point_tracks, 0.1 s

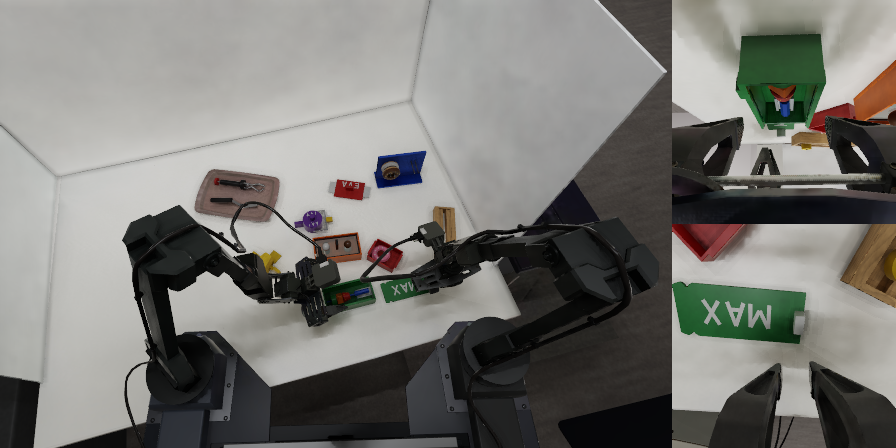R 239 149 924, 0 47 88, 95 -28 15, 19. L 5 162 912, 72 16 67, -22 -87 45, 67. Camera 942, -1 -47 -88
0: (449.6, 268.0, 0.818)
1: (428.9, 289.2, 0.921)
2: (443.8, 284.1, 0.927)
10: (297.7, 290.7, 0.832)
11: (333.9, 275.9, 0.932)
12: (342.2, 310.9, 0.893)

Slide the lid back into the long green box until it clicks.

0: (445.2, 262.3, 0.830)
1: (426.0, 283.4, 0.934)
2: (440.6, 279.0, 0.939)
10: (297.7, 290.6, 0.832)
11: (333.8, 275.8, 0.932)
12: (342.2, 310.9, 0.893)
